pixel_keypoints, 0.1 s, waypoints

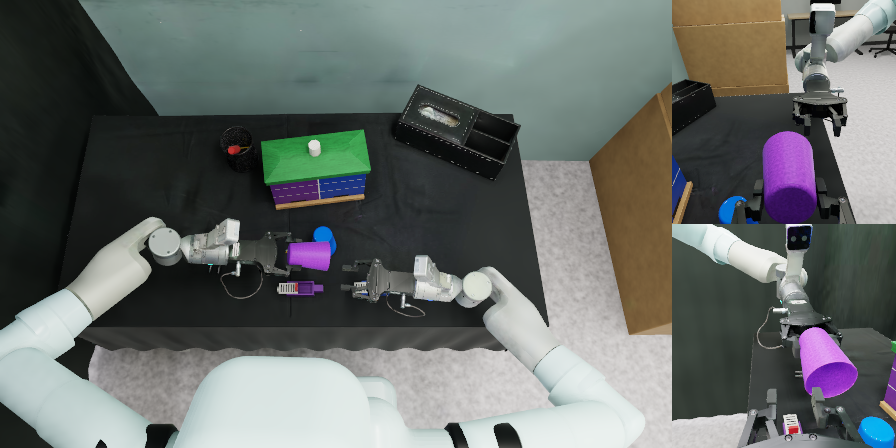R 27 112 1018, -99 -10 4, 11 -92 37, 33. L -87 64 1031, 97 7 23, 2 93 -36, 49. Camera 1177, -1 -37 -93

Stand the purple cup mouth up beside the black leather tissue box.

R570589500512601499514560501 L404555520462564508461546493
